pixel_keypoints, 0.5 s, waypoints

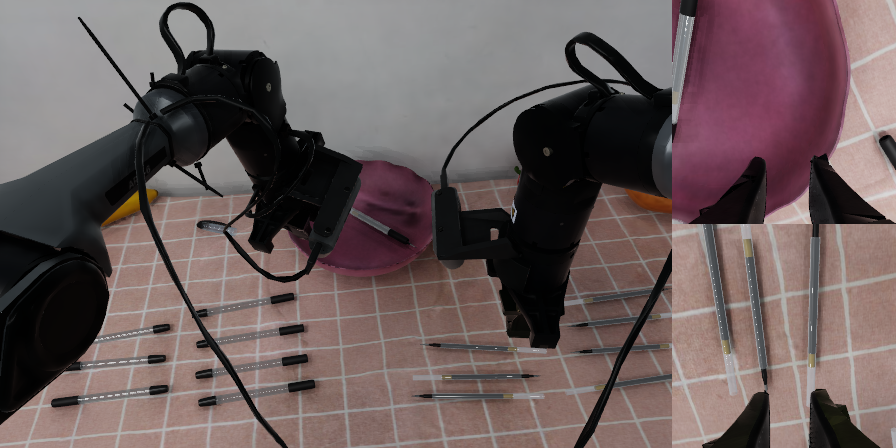R 177 91 553, 6 69 72, 9 -72 69, 17. L -32 -1 652, 24 51 82, -38 83 -41, 19. Camera 557, -7 -70 -71

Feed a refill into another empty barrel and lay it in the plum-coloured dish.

R621526589614668570612618573 L300449462339580451346530469
